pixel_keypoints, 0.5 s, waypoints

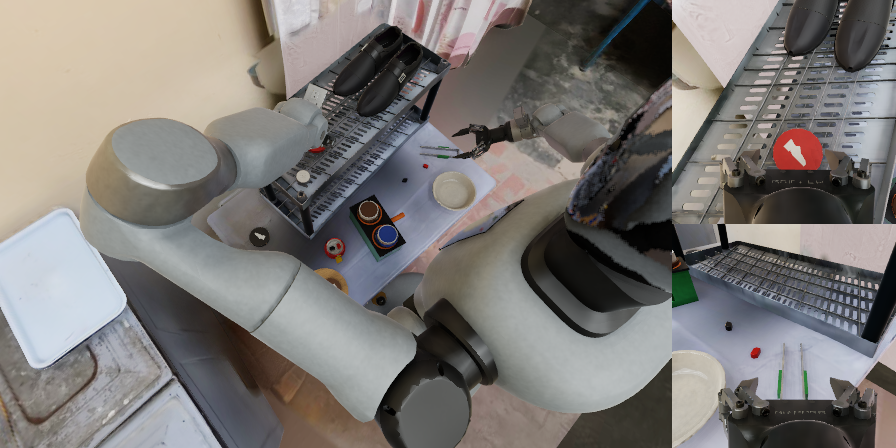R 420 -277 1206, -81 14 56, 8 -94 34, 86. L -61 -240 912, 3 -21 98, 92 38 5, 79. Camera 1091, 0 -34 -94

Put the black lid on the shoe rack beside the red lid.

R652371500617402502616368499 L473353465496370470459347470
